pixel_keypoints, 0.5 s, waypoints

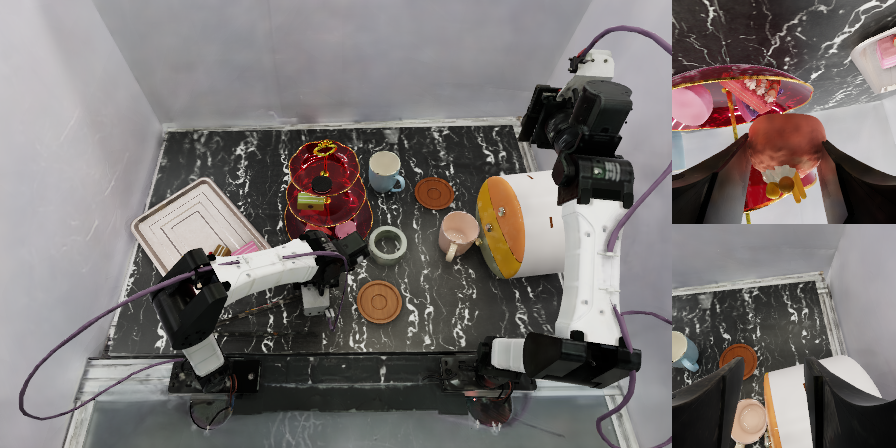R 380 -194 746, 13 -65 74, 99 10 -9, 48. L -67 62 965, -23 4 97, -97 9 -23, 47. Camera 965, -3 -50 -86

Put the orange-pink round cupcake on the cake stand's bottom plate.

R723394500687341500722346500 L508521544490523543498520533
